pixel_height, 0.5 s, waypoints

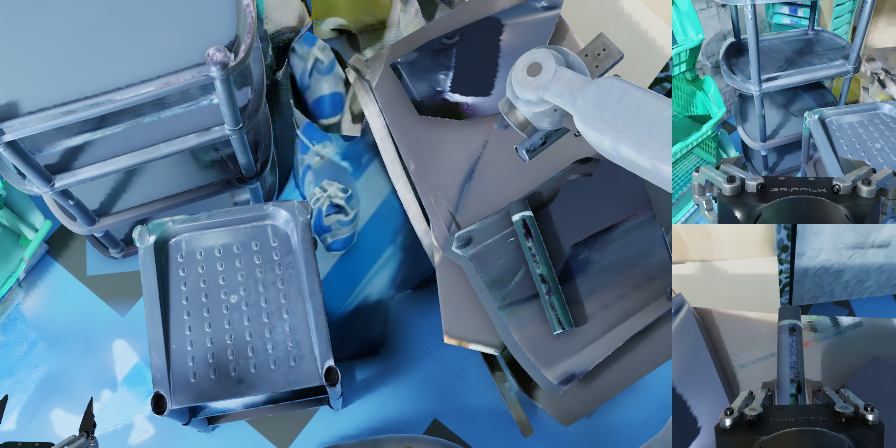R 359 1148 531, 36 88 29, 61 1 -79, 32. L -355 1054 105, 1 58 82, 100 2 -2, 103. Camera 1260, 0 95 30, 100 0 0

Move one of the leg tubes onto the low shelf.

R568125053500505499489
